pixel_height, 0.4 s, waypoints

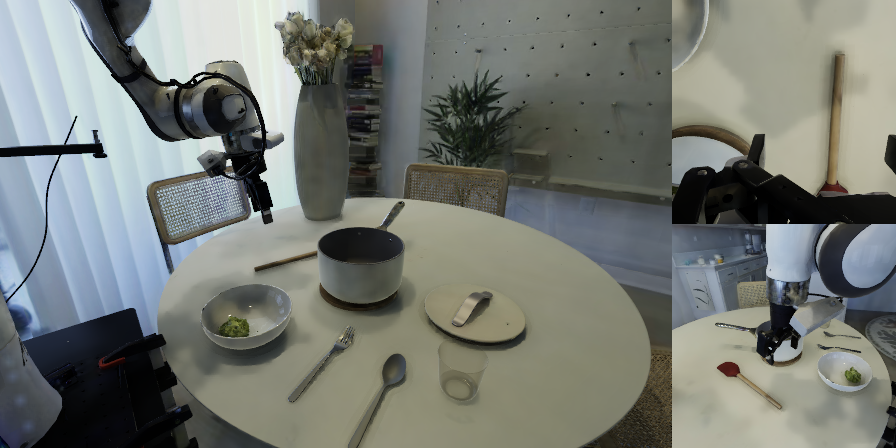R -180 322 819, 13 99 5, -43 1 90, 83. Camera 487, -1 39 92, 100 1 0

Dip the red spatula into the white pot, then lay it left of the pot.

R273226118508493489500
